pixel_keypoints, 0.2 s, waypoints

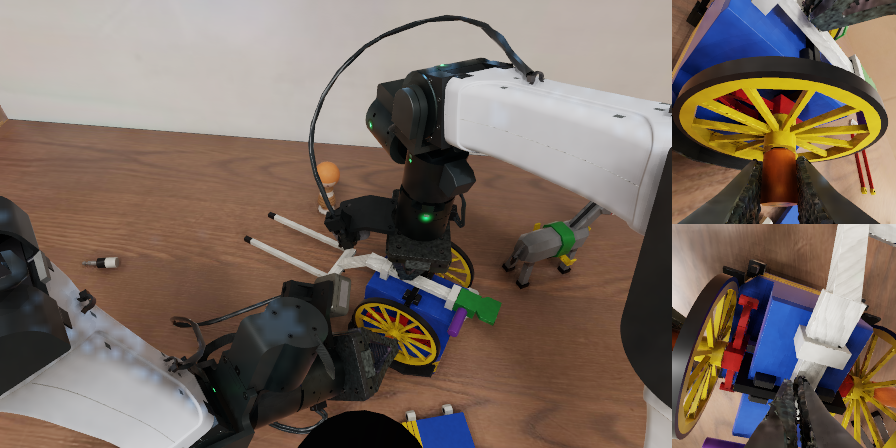R 91 58 559, -3 69 73, 14 -72 68, 0. L 55 150 533, 74 -6 67, 64 -27 -73, 18. Camera 567, 3 -70 -71

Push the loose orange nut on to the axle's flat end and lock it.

R587484512574598503574580504 L466731500554691504535693496
